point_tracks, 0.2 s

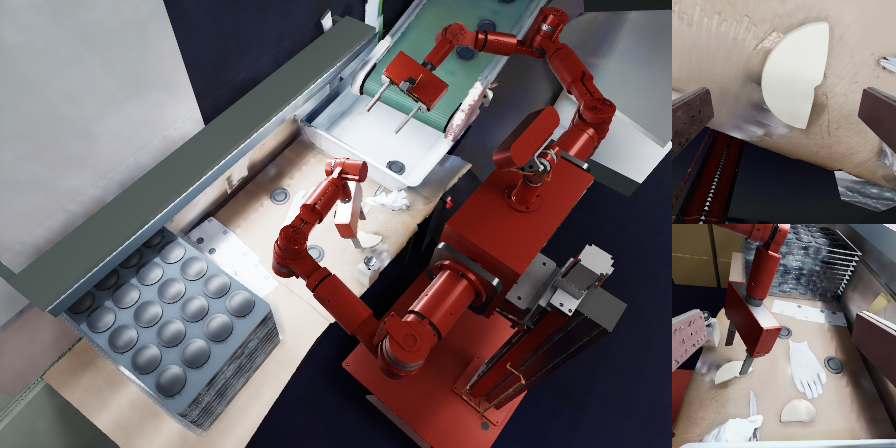R 129 -285 1275, -65 76 1, -74 -64 22, 94. L 73 22 1425, 27 54 80, 15 -84 52, 94. Camera 1281, 0 -53 -85
0: (412.8, 84.4, 1.274)
1: (400.1, 130.9, 1.263)
2: (367.8, 106.0, 1.287)
10: (350.3, 208.7, 1.329)
11: (362.4, 215.5, 1.455)
12: (357.9, 247.6, 1.395)

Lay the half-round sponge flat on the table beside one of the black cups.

0: (412.9, 84.4, 1.274)
1: (400.2, 130.9, 1.263)
2: (367.9, 106.1, 1.287)
10: (353.2, 208.6, 1.338)
11: (364.6, 215.7, 1.464)
12: (360.7, 247.5, 1.403)
